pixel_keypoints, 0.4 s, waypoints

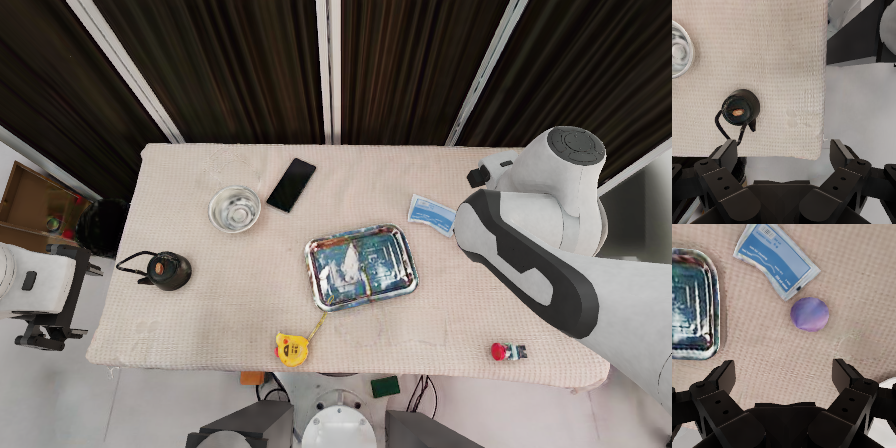R 306 18 757, 1 36 93, 96 -28 9, 85. L -396 124 574, 1 34 94, -4 94 -34, 85. Camera 897, 0 -37 -93

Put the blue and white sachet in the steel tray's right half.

R648455644618513612640464635 L191597502241670497262572502
